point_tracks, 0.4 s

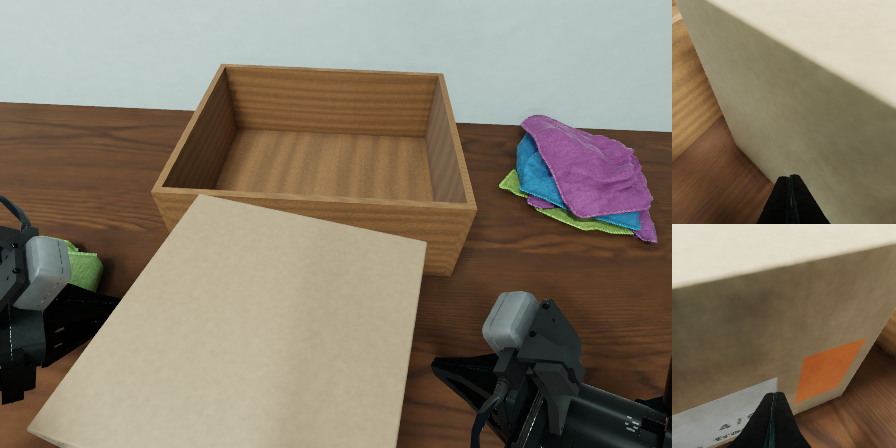R 97 127 342, -72 -14 68, 61 -59 52, 0. L -205 82 375, 76 -3 65, 50 67 -55, 0. Camera 470, 2 -67 -74
0: (613.2, 441.5, 0.261)
1: (442.1, 379.5, 0.337)
2: (452.8, 361.4, 0.348)
10: (-57.3, 337.7, 0.297)
11: (122.6, 319.0, 0.370)
12: (118.4, 302.4, 0.381)

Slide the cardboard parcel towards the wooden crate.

0: (613.1, 440.0, 0.259)
1: (440.7, 378.5, 0.335)
2: (451.4, 360.1, 0.345)
10: (-57.9, 336.2, 0.296)
11: (122.6, 317.7, 0.368)
12: (118.6, 300.9, 0.379)
